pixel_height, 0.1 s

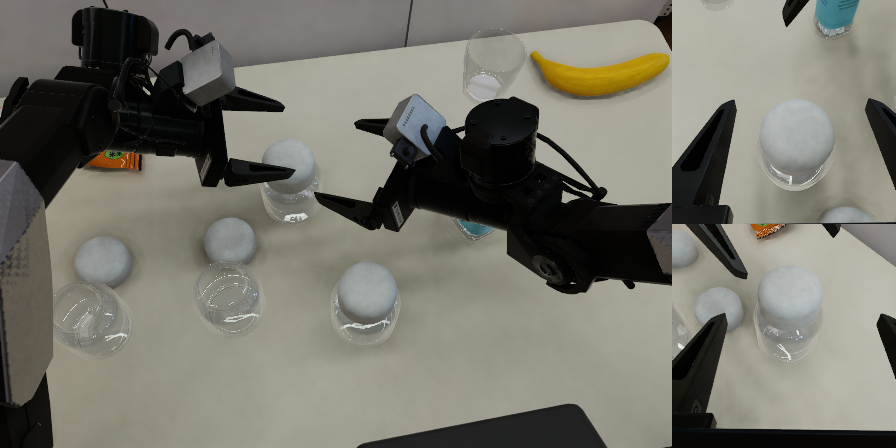R 12 527 341, -86 29 43, 44 -2 90, 97. L -65 520 365, 90 41 17, 18 0 -98, 84. Camera 664, 0 89 45, 100 0 0

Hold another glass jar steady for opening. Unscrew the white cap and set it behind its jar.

R324169109503504508499 L278142138499507501501
